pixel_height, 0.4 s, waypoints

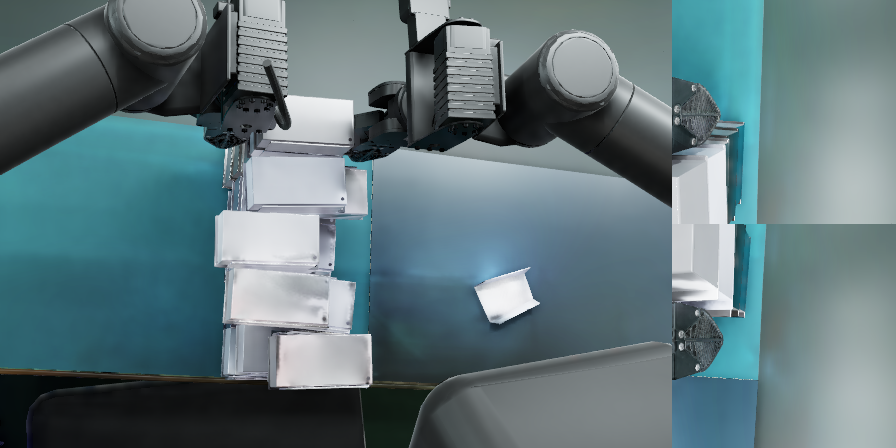R 301 883 261, -7 100 0, 100 7 1, 0. L 136 882 264, 6 100 0, 100 -6 1, 0. Camera 967, 28 94 18, 96 -29 0

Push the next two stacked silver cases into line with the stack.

R402162085501500498500 L199143087501501501500
